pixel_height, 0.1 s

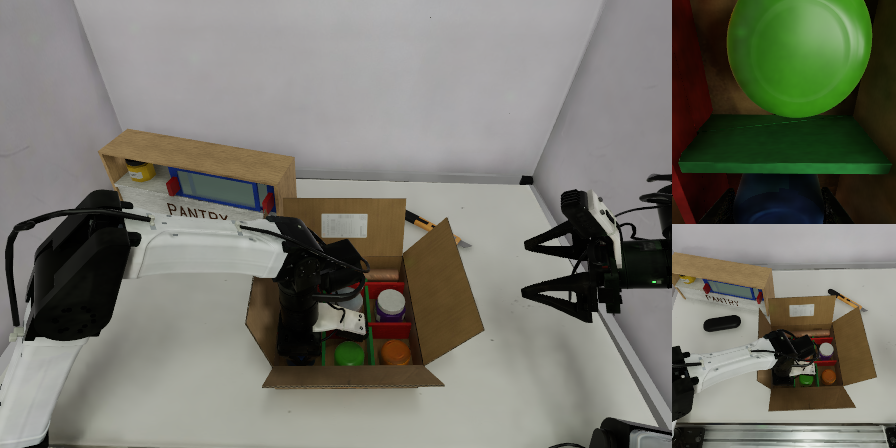R 269 404 367, -85 42 32, -35 0 -93, 85. L -46 636 383, 0 100 0, 2 0 -100, 51. Camera 678, 1 67 74, 100 -2 0

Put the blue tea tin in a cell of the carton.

R534267274500500500501 L302349042500500500487
